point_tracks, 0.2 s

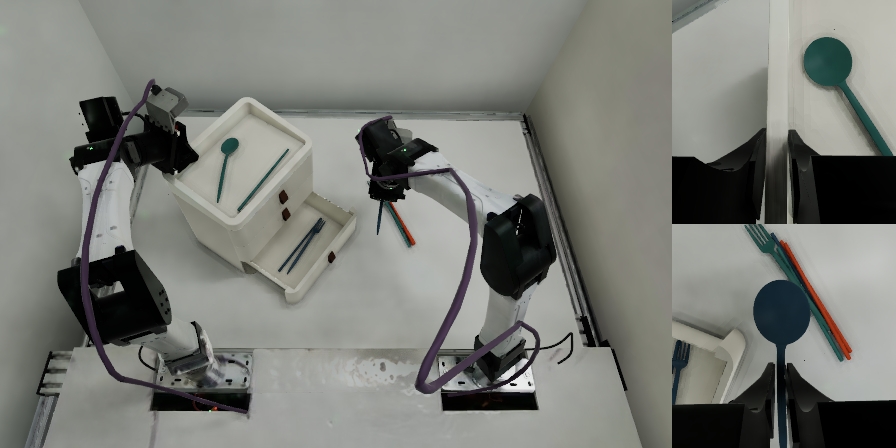R 110 -68 989, 5 -1 100, 98 17 -5, 6. L -308 -152 887, 47 -35 81, 83 48 -28, 16. Camera 964, 2 -50 -87
0: (386.5, 191.7, 0.869)
1: (377.5, 194.1, 0.989)
2: (388.4, 195.9, 0.988)
10: (141.6, 165.8, 0.790)
11: (196.1, 155.8, 0.882)
12: (183.7, 148.4, 0.892)

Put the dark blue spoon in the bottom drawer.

0: (368.7, 196.5, 0.872)
1: (359.7, 197.8, 0.991)
2: (367.9, 200.0, 0.992)
10: (141.6, 165.7, 0.790)
11: (193.3, 154.1, 0.884)
12: (186.4, 150.0, 0.889)
